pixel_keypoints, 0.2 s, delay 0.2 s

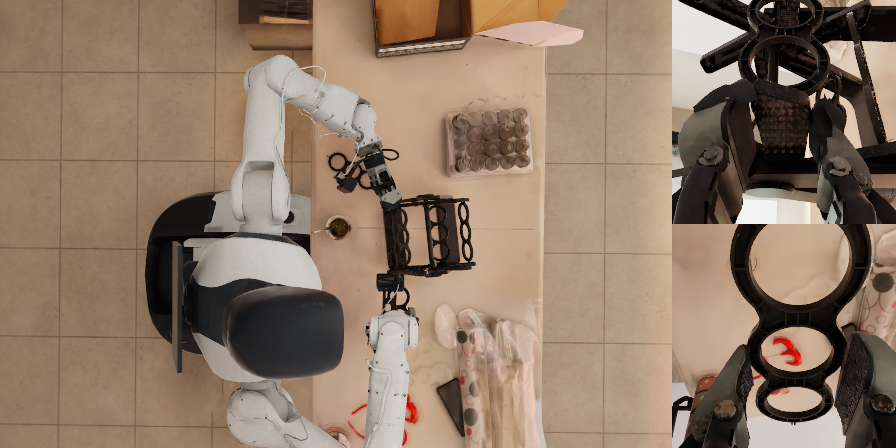R 162 242 1690, 14 -1 99, 99 -3 -14, 53. L 147 -52 1790, 34 94 8, -29 2 96, 30. Camera 2010, -2 0 -100

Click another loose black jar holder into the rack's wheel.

R585640468582629469595628471 L538411504551473500555472506
